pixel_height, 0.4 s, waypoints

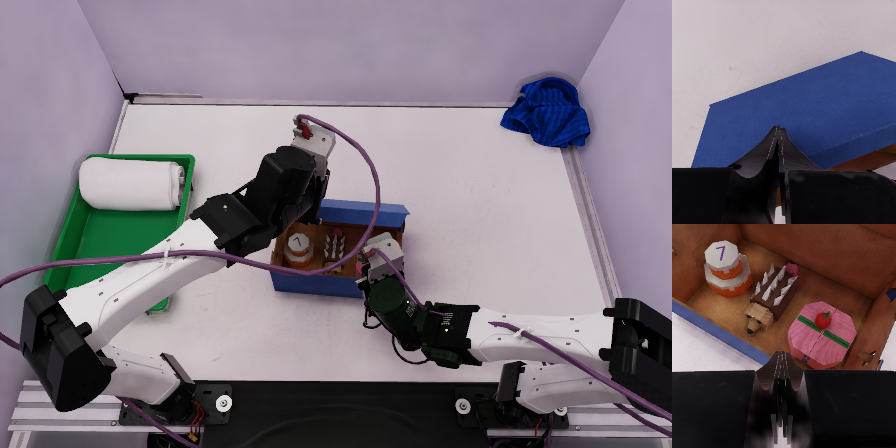R 52 824 388, -39 36 85, 90 -2 43, 0. L -35 703 489, 38 49 78, 90 0 -44, 0. Camera 943, 0 85 52, 100 0 0

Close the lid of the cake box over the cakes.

R366275117501503502500 L315236164494498503500
